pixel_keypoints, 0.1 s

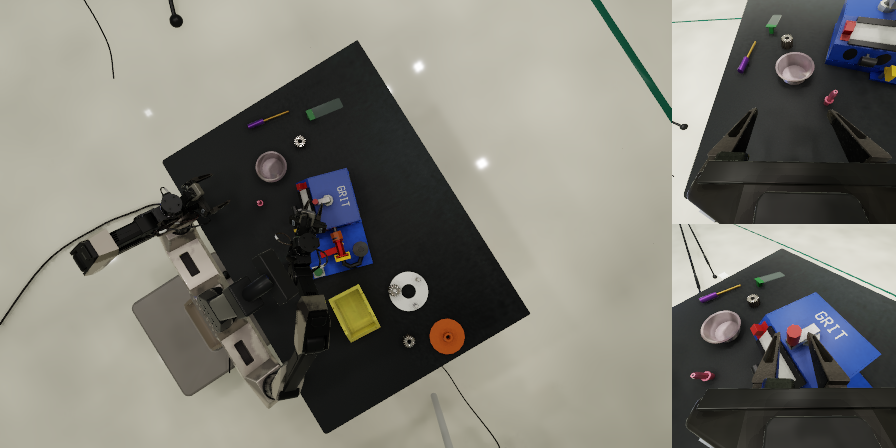R -71 -62 1303, 24 -85 46, 97 26 -1, 39. L -393 -118 1337, 72 -48 50, 55 84 0, 101. Camera 1459, 0 -6 -100

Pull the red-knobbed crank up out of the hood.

R469516505471466505486472505
